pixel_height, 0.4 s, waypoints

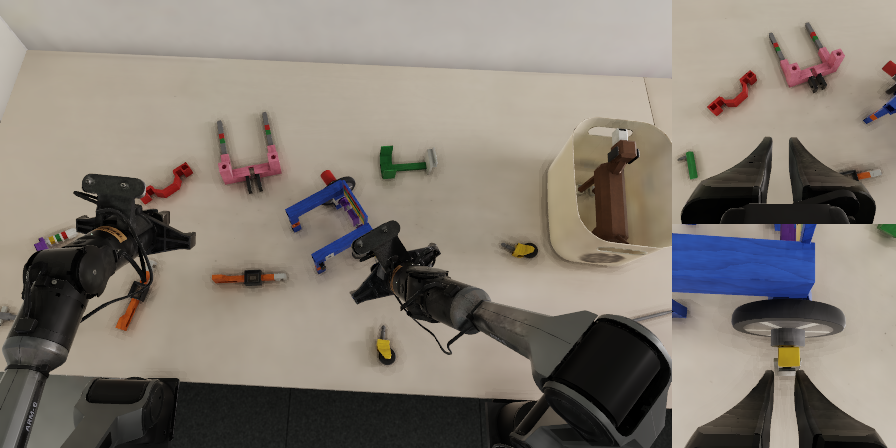R 88 832 251, -16 88 44, 86 -9 50, 14. L -266 677 280, 9 78 62, 99 0 -15, 12. Camera 878, 0 93 37, 100 0 0

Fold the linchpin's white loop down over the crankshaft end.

R384266033498502499499 L158218201500500500501
